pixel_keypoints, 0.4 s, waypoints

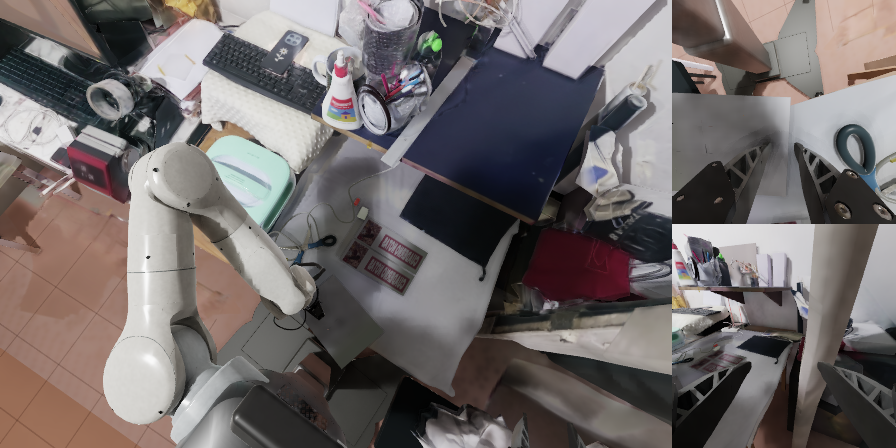R 390 376 620, 19 -83 52, 98 19 -6, 82. L -68 200 933, 10 23 97, -63 -74 24, 29. Camera 966, 0 -30 -95

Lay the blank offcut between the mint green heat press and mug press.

L468603501474600497478608504
